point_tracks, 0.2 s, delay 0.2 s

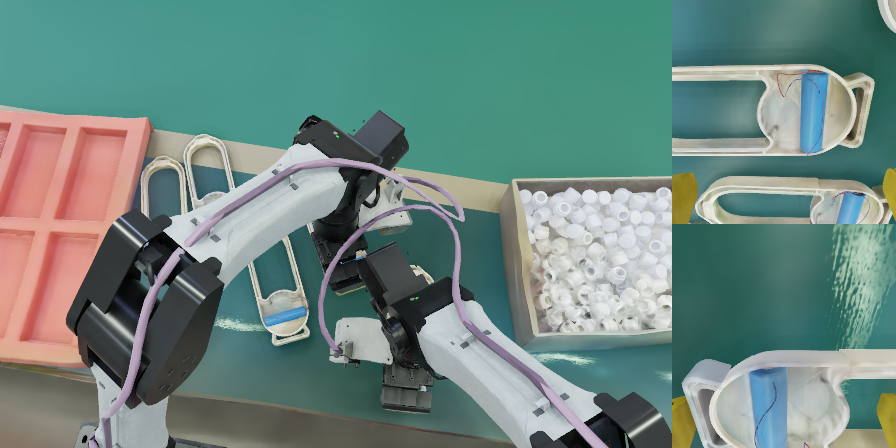R 96 186 791, 0 39 92, 10 -92 39, 93. L -2 29 799, -1 38 92, 34 87 -36, 94. Camera 823, 0 -38 -93
0: (416.3, 340.5, 0.680)
1: (403.3, 400.3, 0.769)
2: (407.4, 318.3, 0.813)
10: (335.6, 209.8, 0.688)
11: (349.0, 281.7, 0.779)
12: (321.4, 209.4, 0.820)

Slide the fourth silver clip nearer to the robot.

0: (420.1, 338.6, 0.655)
1: (406.3, 401.1, 0.743)
2: (410.5, 316.1, 0.788)
10: (335.5, 210.2, 0.688)
11: (349.3, 282.4, 0.778)
12: (321.6, 210.2, 0.820)
